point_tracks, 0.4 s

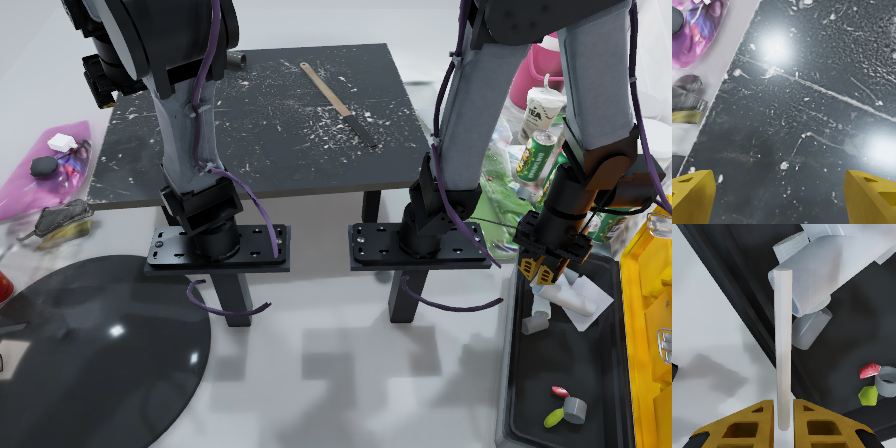R 317 80 717, -2 78 62, 74 43 -51, 5. L -347 -222 775, -27 21 94, 86 -38 34, 60. Camera 770, 2 -64 -77
0: (562.5, 214.5, 0.642)
1: (529.8, 271.2, 0.723)
2: (545.4, 278.9, 0.710)
10: (120.3, 54.6, 0.662)
11: (155.6, 87.1, 0.788)
12: (108.1, 100.7, 0.762)

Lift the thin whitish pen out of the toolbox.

0: (516.2, 140.8, 0.655)
1: (489.7, 201.5, 0.742)
2: (501.7, 207.1, 0.732)
10: (120.3, 54.6, 0.662)
11: (155.7, 87.1, 0.788)
12: (108.0, 100.7, 0.761)
